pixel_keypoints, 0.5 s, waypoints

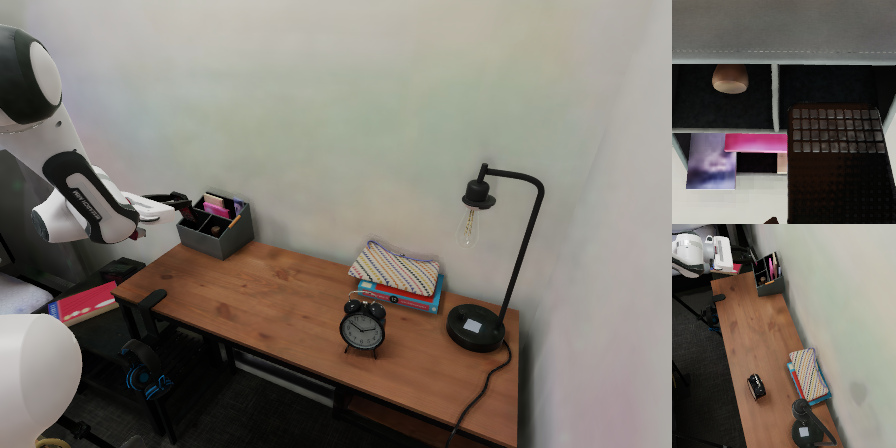R -446 -66 1030, 47 -20 86, -87 -25 42, 57. Camera 643, -1 -86 -51

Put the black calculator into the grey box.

R313496545356486549347482532
